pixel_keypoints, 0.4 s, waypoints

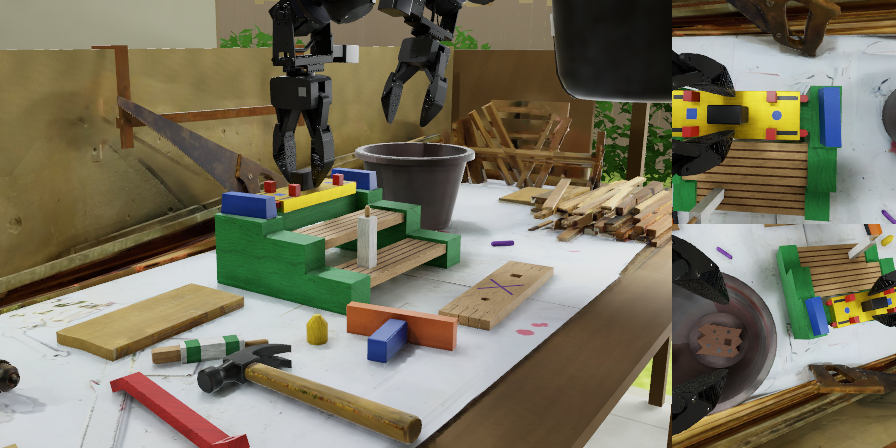R 131 -187 1427, -26 97 0, -65 -18 74, 81. L -51 -70 1193, 2 96 28, 81 15 -57, 44. Camera 351, 0 -97 -23

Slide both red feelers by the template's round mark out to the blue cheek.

R585262500589356499549350501 L463328495494436513461429515
